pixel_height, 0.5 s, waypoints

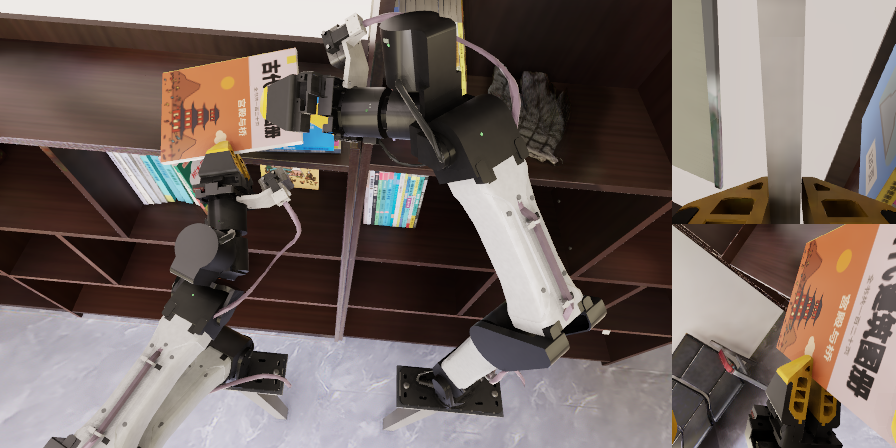R -51 367 390, -87 32 37, 48 68 56, 93. L -161 471 410, -8 -30 95, 19 93 31, 10. Camera 950, 1 86 51, 100 -2 0

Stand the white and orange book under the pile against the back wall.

R292110582500500500501 L215152485534522484490
